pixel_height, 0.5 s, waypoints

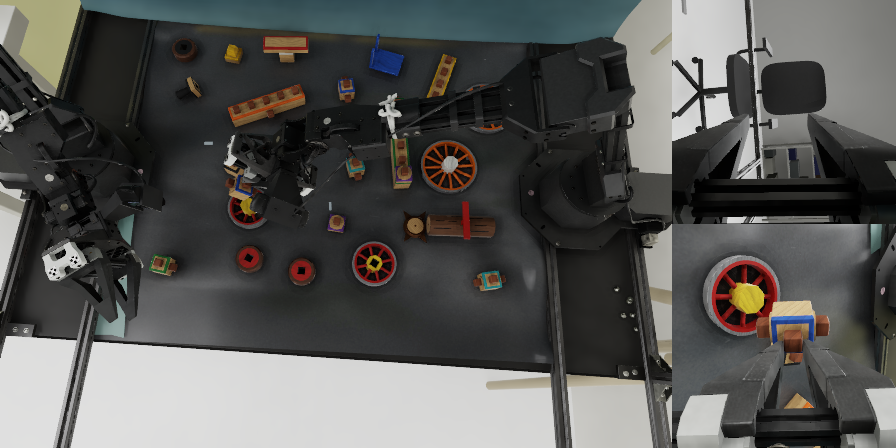R -144 693 276, -60 80 -4, -79 -59 14, 13. L -291 595 43, 50 9 -86, -8 -99 -14, 42. Camera 811, 1 96 27, 100 -1 0

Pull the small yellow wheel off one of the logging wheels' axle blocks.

R271157108532436451487 L121312212501501501501
